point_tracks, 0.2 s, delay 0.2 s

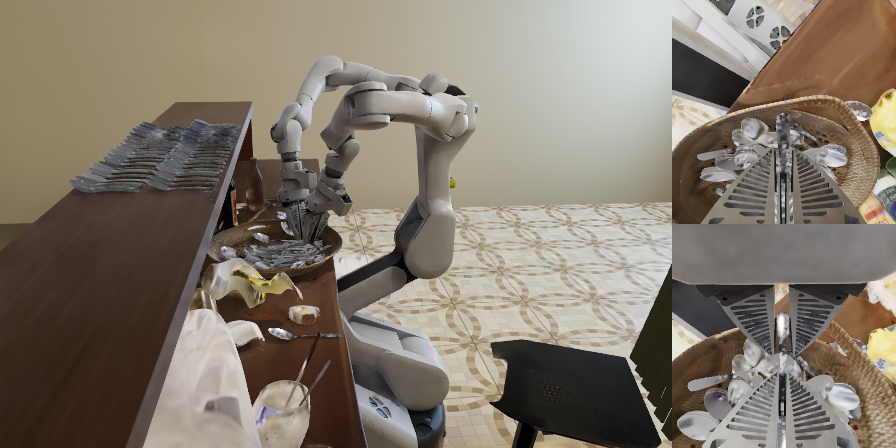R -117 37 1909, 12 99 10, -70 15 -70, 6. L -83 46 1877, -32 82 48, -69 15 -71, 21. Camera 814, 0 -94 -34
0: (295.2, 198.5, 1.897)
1: (302.7, 234.7, 1.918)
2: (296.9, 236.0, 1.900)
10: (321.3, 207.2, 1.819)
11: (305.1, 239.7, 1.862)
12: (314.4, 237.6, 1.891)

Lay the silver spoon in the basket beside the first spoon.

0: (294.5, 198.4, 1.901)
1: (301.3, 234.7, 1.919)
2: (296.8, 235.7, 1.905)
10: (323.0, 205.5, 1.809)
11: (306.5, 238.1, 1.852)
12: (316.0, 236.0, 1.882)
